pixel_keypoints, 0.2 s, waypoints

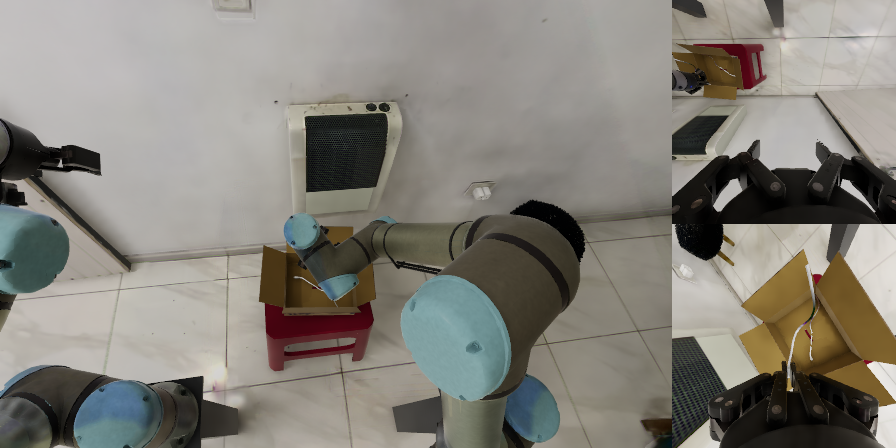R -59 80 1014, 4 22 97, -50 85 -17, 7. L -456 -93 590, -11 4 99, -99 6 -11, 88. Camera 1617, 8 -51 -86

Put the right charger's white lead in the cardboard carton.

R476534511482538509478546511
